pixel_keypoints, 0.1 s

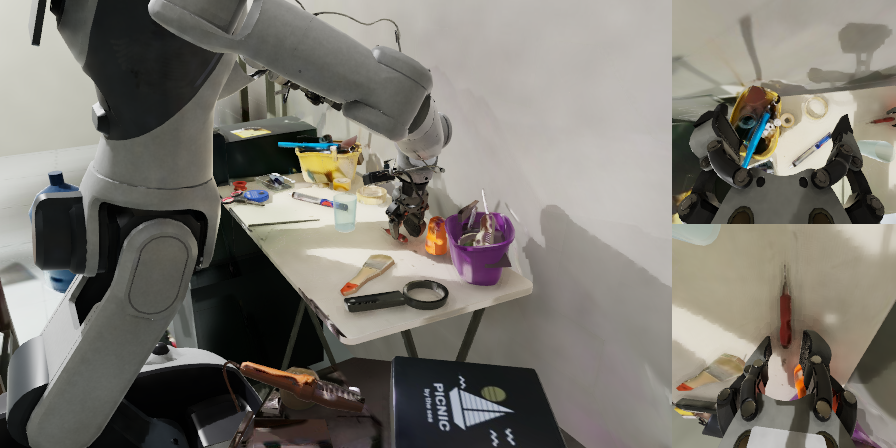R 149 21 1223, -10 82 56, 87 -20 45, 39. L -4 -317 1452, 78 41 48, 34 37 -87, 121. Camera 536, 0 -91 -41

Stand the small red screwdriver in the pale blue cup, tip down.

R576449503557521504575514502
